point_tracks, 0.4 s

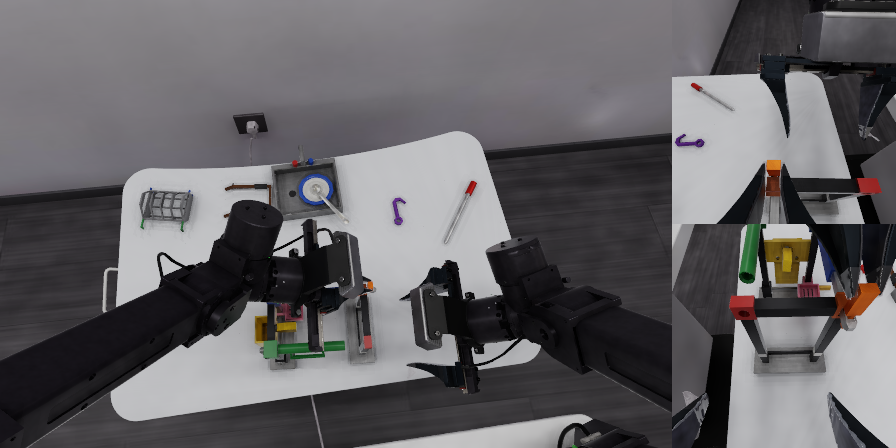R 109 154 619, -76 27 58, -6 -93 36, 88. L 36 85 590, 87 13 48, 7 92 -38, 9. Camera 743, 0 -37 -93
0: (493.6, 318.7, 0.549)
1: (416.6, 370.3, 0.599)
2: (407.6, 293.8, 0.639)
10: (280.7, 279.9, 0.533)
11: (363.0, 296.5, 0.585)
12: (361.0, 275.6, 0.596)

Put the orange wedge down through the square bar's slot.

0: (493.5, 318.7, 0.549)
1: (416.5, 370.3, 0.599)
2: (407.5, 293.6, 0.638)
10: (280.8, 281.7, 0.536)
11: (362.1, 294.4, 0.590)
12: (360.7, 280.3, 0.598)
